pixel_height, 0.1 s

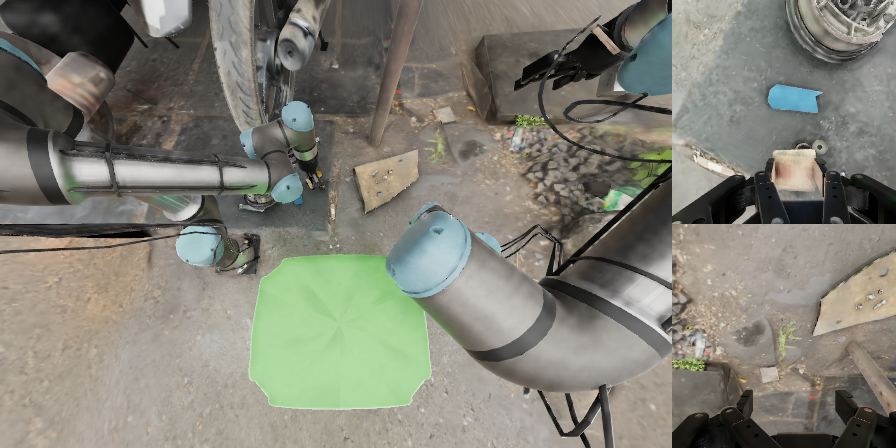R 486 331 470, 2 88 48, -100 2 0, 88. L -100 670 415, 0 100 0, -46 0 89, 47. Camera 744, -1 95 32, 100 1 0

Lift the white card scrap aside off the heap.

L317195060500451500460
